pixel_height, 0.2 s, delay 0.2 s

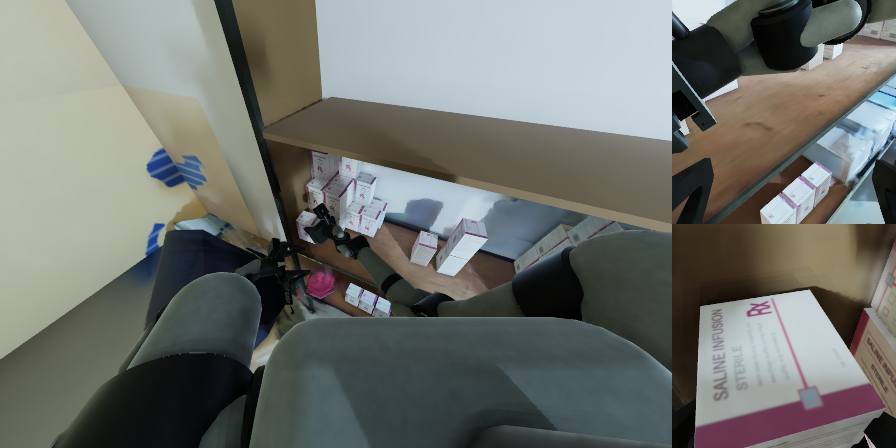R -97 553 525, -74 30 59, 62 -1 78, 64. L -104 535 345, 94 15 29, 30 0 -95, 90. Base. Camera 657, 0 72 69, 100 0 0

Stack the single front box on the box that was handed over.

R323227118499512499495 L304260122500500500501 B500500500
